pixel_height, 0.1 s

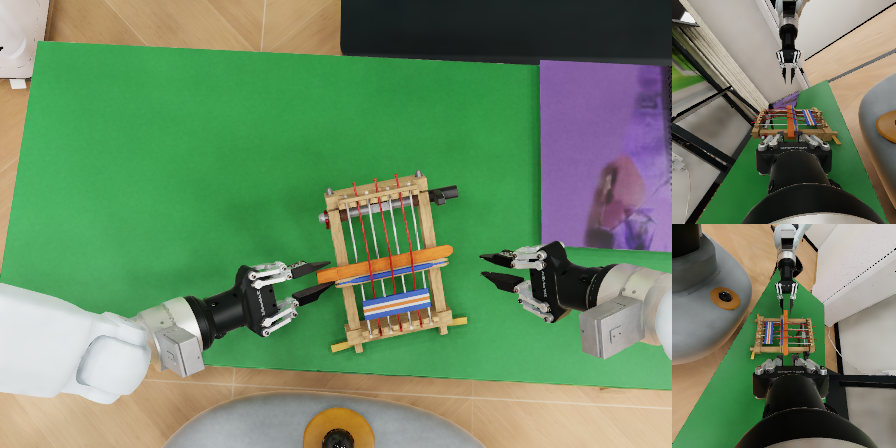R 188 1037 227, -59 74 34, -18 -53 83, 20. L -15 1103 230, 86 33 40, 18 53 -83, 27. Camera 1461, 0 97 26, 100 0 0

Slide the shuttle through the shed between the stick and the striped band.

R488266424500500500501 L321276359500500500501
